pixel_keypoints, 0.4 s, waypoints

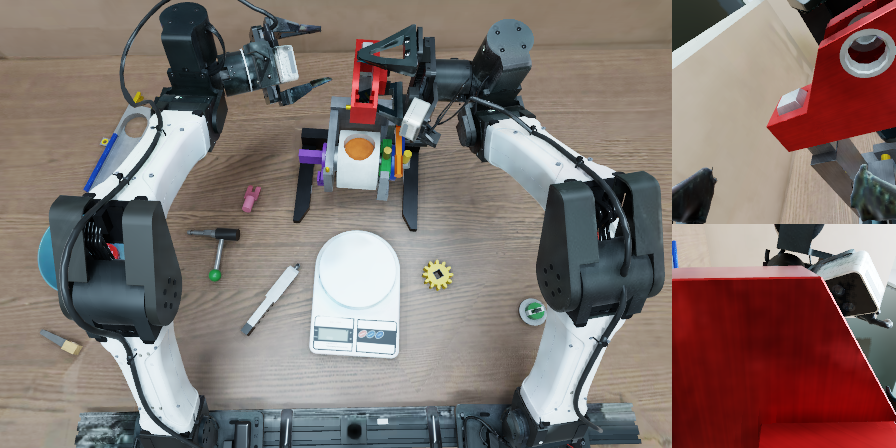R 41 -208 622, -100 -3 2, -1 -35 -94, 88. L -26 -246 641, 95 -27 16, 21 94 28, 63. Camera 792, -1 -35 -94

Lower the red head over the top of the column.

R649282492559317494570236487 L402275500489295501476201499
